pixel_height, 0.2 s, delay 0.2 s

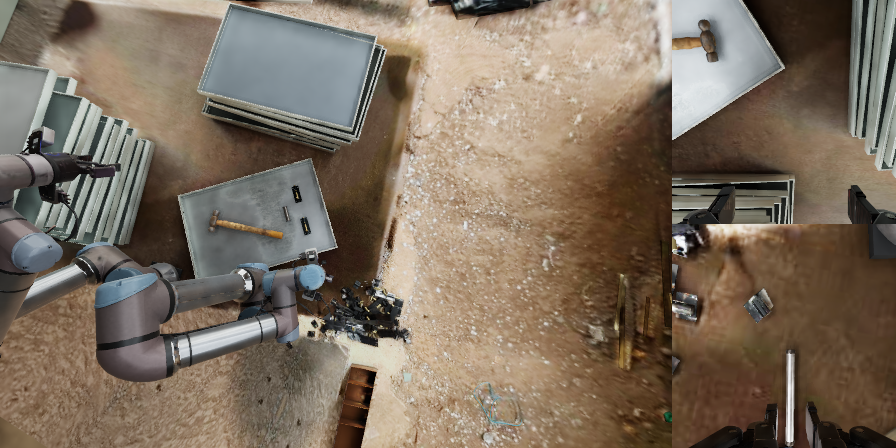R -73 1165 -49, 0 100 0, -95 0 32, 26. L -693 801 296, 13 89 43, -96 0 29, 88. Camera 1211, 0 99 13, 100 0 0

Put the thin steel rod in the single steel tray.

R318274041500500500501
